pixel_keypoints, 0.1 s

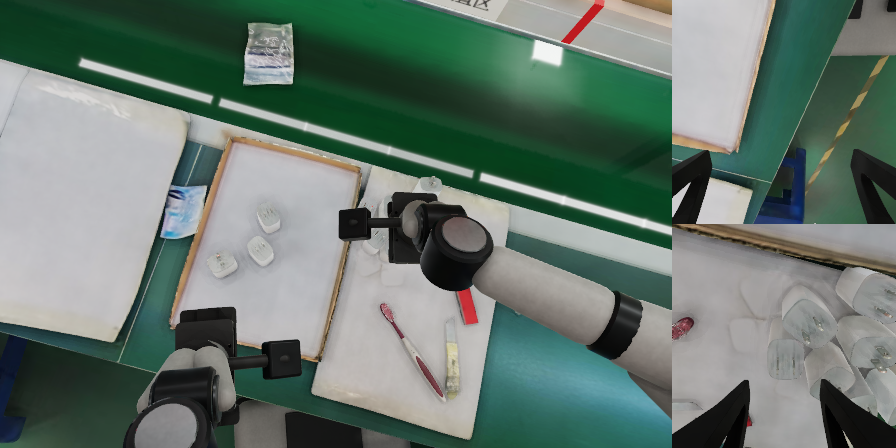R 104 29 726, -10 27 96, 1 -96 28, 45. L -159 187 606, -11 28 95, 9 96 -27, 89. Camera 796, 11 -28 -96

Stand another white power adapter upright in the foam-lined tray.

R589497500568562499567499501
